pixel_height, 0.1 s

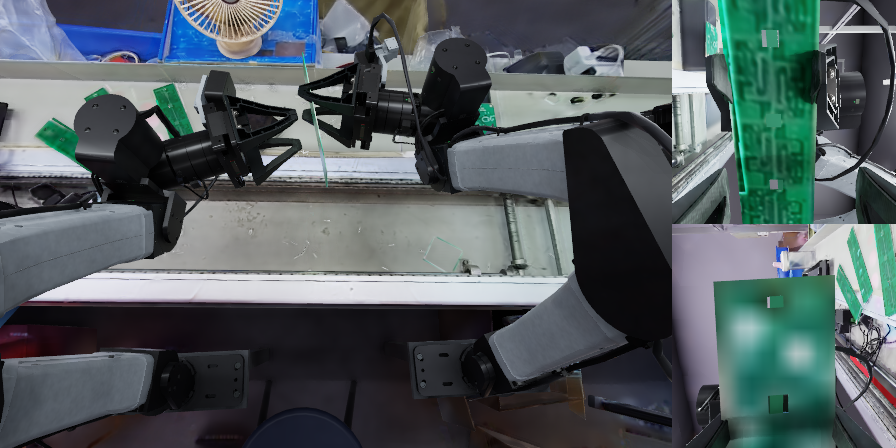R -23 386 299, -99 3 14, 3 100 -3, 46. L -51 376 246, 95 1 32, 0 -100 1, 61. Camera 682, 3 95 31, 100 -3 0

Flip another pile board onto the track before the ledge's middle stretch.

R335114290514513485488 L269130287489479518501
